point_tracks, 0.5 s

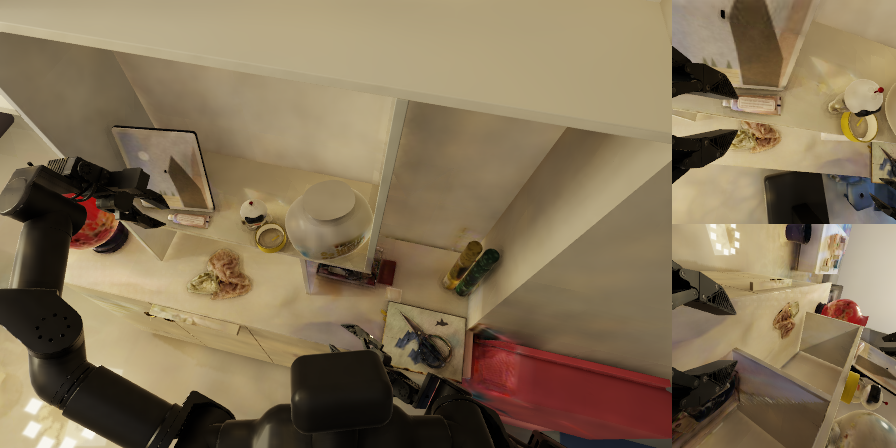R 7 315 1096, -69 -37 62, 53 -84 9, 59. L -450 -22 1005, 34 33 88, -8 94 -33, 40. Camera 1268, 0 -49 -87
0: (370.2, 361.7, 1.021)
1: (330.8, 348.7, 1.093)
2: (345.8, 324.2, 1.100)
10: (122.6, 196.9, 0.899)
11: (158.4, 226.3, 0.995)
12: (163.6, 204.5, 1.014)

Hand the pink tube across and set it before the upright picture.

done
